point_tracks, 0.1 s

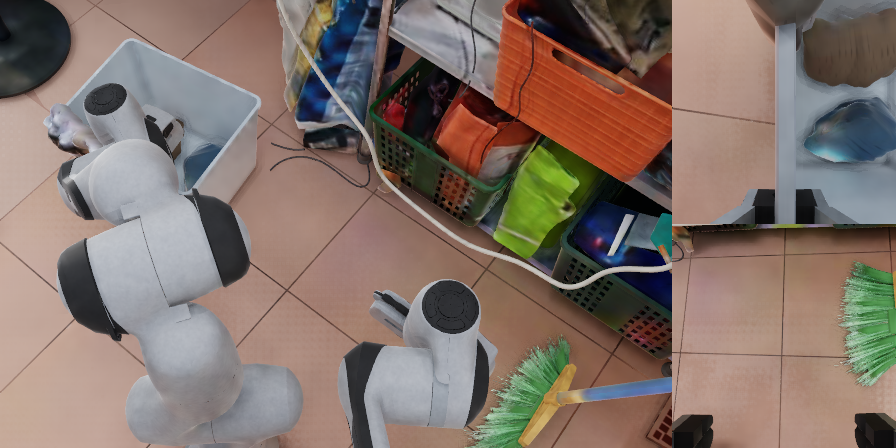R 139 192 1173, 0 33 94, 80 56 -20, 78. L -349 -82 1441, 5 41 91, 49 -81 33, 9. Camera 1457, 0 -47 -88
0: (434.5, 332.7, 1.059)
1: (399.6, 329.1, 1.182)
2: (451.5, 366.6, 1.163)
10: (135.1, 149.8, 1.331)
11: (157.6, 174.9, 1.445)
12: (148.8, 187.0, 1.436)

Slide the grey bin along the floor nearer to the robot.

0: (434.5, 332.6, 1.060)
1: (399.6, 329.0, 1.183)
2: (451.6, 366.6, 1.163)
10: (138.9, 165.5, 1.313)
11: (160.0, 191.5, 1.426)
12: (153.6, 199.7, 1.420)
